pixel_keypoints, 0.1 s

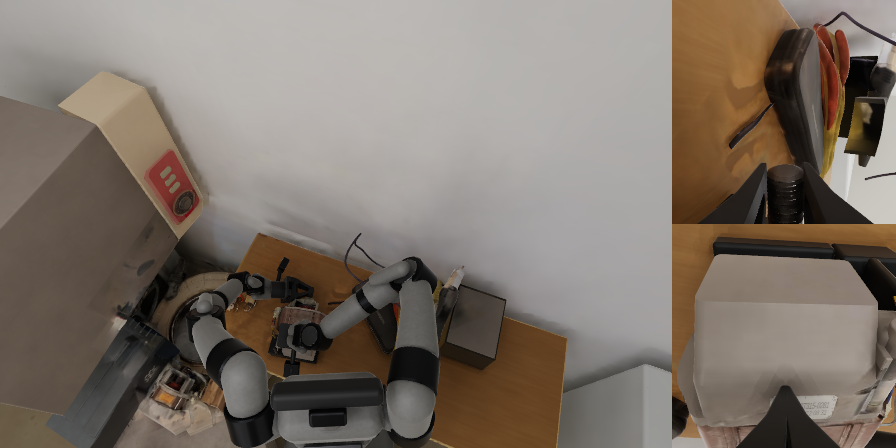R -111 343 1224, -1 31 95, -99 -11 3, 0. L -88 225 1374, 94 8 32, 32 -43 -84, 19. Camera 1366, -2 -52 -85

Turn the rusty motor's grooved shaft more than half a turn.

R460667500467670500460669500 L439601510476598502475602496
